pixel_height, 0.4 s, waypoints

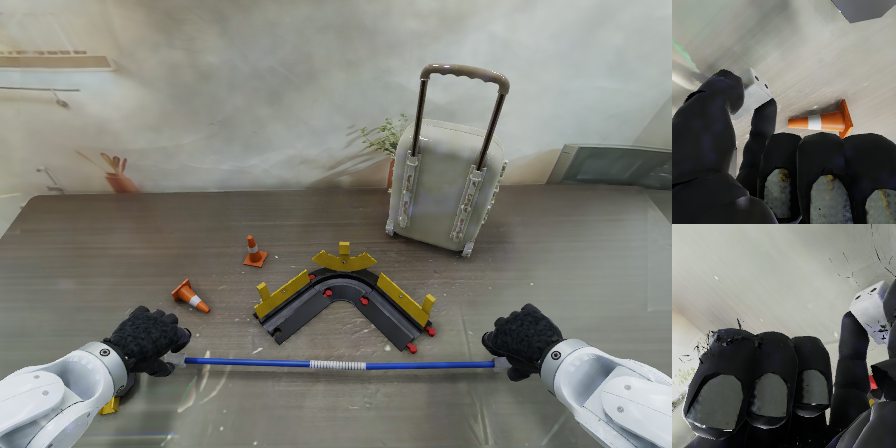R 277 661 273, -13 99 -9, 15 -7 -99, 18, tips 13 -147 196, 11 -167 187, 3 -134 103, 12 -132 88, 23 -131 82. L -297 658 285, 14 99 -7, 1 7 100, 17, tips -27 148 184, -26 166 177, -32 128 99, -19 132 92, -5 139 85. Camera 700, -2 74 67, 100 2 0

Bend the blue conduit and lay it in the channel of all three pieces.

R509373047500522500482t500500500i500500500 L172366049499479500483t500500500
